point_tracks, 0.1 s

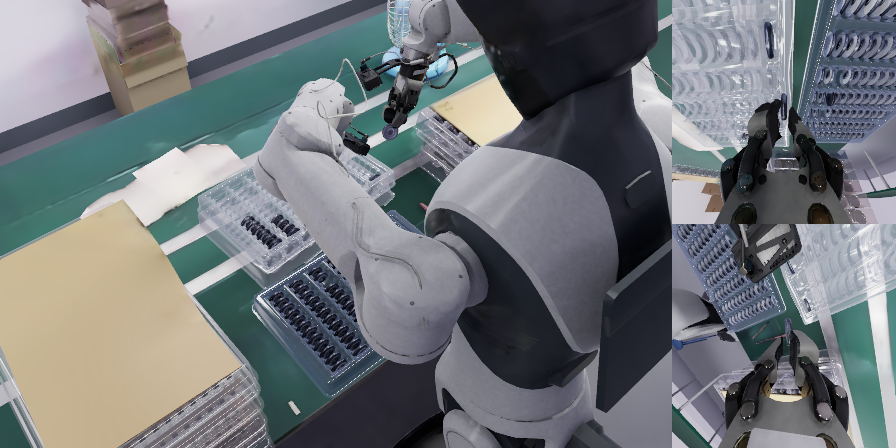R 134 -229 1309, -27 85 45, -27 -51 82, 8. L -22 -60 1299, 0 68 73, 68 54 -50, 8. Camera 1061, 0 -67 -74
0: (411.9, 72.9, 1.256)
1: (396.7, 126.2, 1.298)
2: (392.4, 121.6, 1.321)
10: (325.5, 157.1, 1.211)
11: (330.7, 200.8, 1.292)
12: (322.3, 194.4, 1.306)

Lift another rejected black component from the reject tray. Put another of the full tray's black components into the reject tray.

0: (421.8, 68.0, 1.252)
1: (402.2, 120.5, 1.288)
2: (399.5, 117.9, 1.305)
10: (326.5, 148.4, 1.229)
11: (330.4, 190.9, 1.313)
12: (324.4, 186.5, 1.323)
